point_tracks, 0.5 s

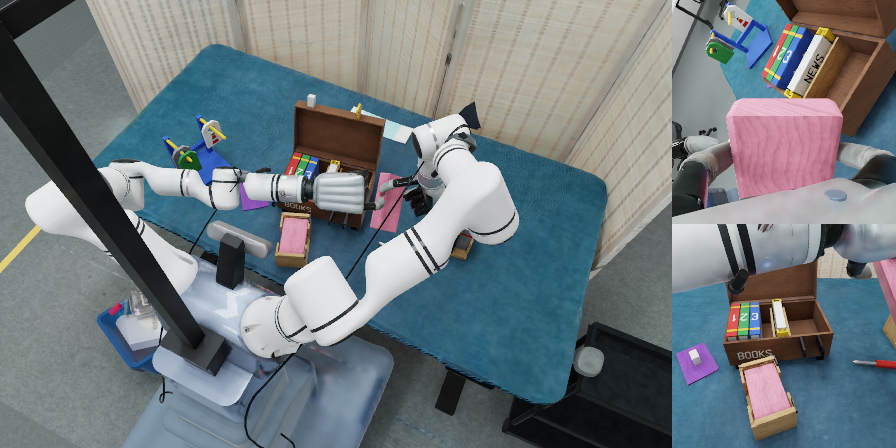R 134 -73 1127, -78 3 63, 63 12 77, 75, tips -5 79 139, -13 143 153, -15 87 76, -34 78 72, -51 80 66. L 73 -57 1085, 61 14 78, 76 18 -62, 46, tips 3 87 130, 20 128 151, 21 87 84, 37 78 73, 54 80 67. Camera 1155, 1 -53 -85
0: (441.7, 188.7, 1.051)
1: (382.6, 188.7, 1.090)
2: (404.9, 195.8, 1.163)
3: (-0.005, 0.079, 0.139)
4: (-0.013, 0.143, 0.153)
5: (-0.015, 0.087, 0.076)
6: (-0.034, 0.078, 0.072)
7: (-0.051, 0.080, 0.066)
10: (336.0, 187.6, 0.991)
11: (381.1, 200.4, 1.065)
12: (357.0, 196.0, 1.106)
13: (0.003, 0.087, 0.130)
14: (0.020, 0.128, 0.151)
15: (0.021, 0.087, 0.084)
16: (0.037, 0.078, 0.073)
17: (0.054, 0.080, 0.067)

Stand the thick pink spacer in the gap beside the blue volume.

0: (438.6, 184.3, 1.053)
1: (385.1, 184.8, 1.107)
2: (395.9, 188.8, 1.145)
4: (-0.013, 0.142, 0.153)
6: (-0.034, 0.079, 0.072)
10: (335.9, 187.5, 0.992)
11: (382.3, 200.6, 1.063)
12: (355.9, 195.8, 1.108)
